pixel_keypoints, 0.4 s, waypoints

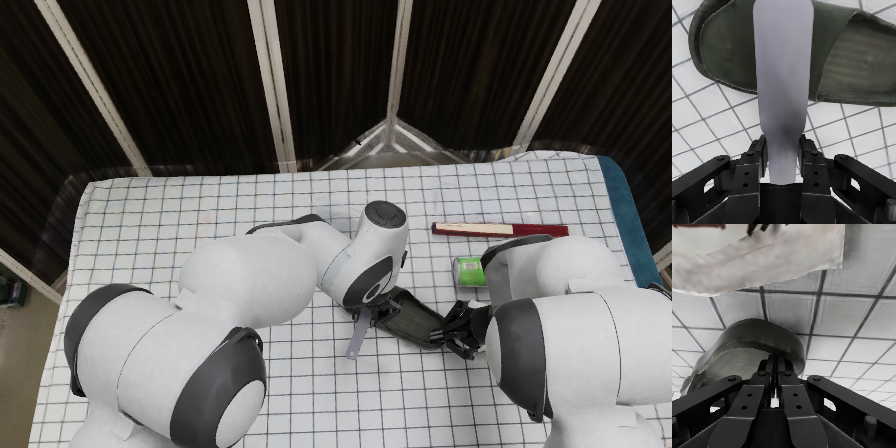R 223 240 1160, -65 31 70, 2 92 -40, 1. L 61 194 1113, -6 64 76, 94 29 -18, 26. Camera 1172, -1 -47 -88

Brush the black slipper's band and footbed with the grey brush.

R649652508603663507604673509 L532607496532656498522651494
